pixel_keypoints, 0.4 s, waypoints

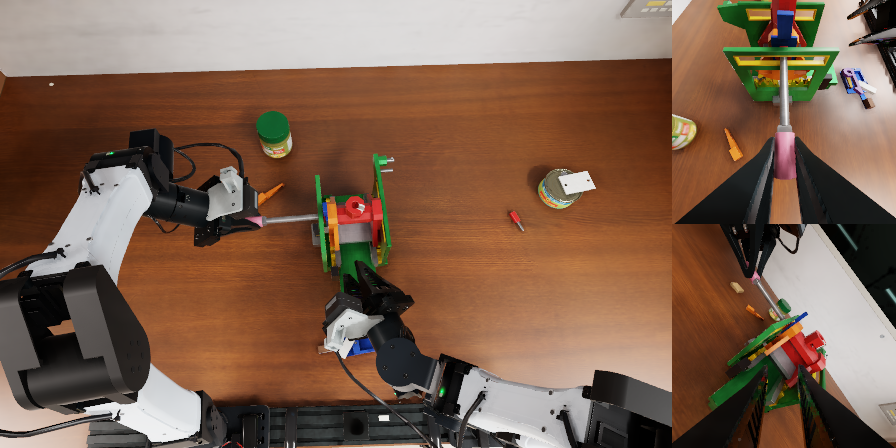R 32 80 667, -41 -75 51, 55 -65 -52, 31. L -142 -4 708, 72 20 66, 9 92 -37, 18. Camera 785, -1 -36 -93

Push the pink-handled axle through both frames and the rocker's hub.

R555674500510589502530559498 L367473501433509502432482499
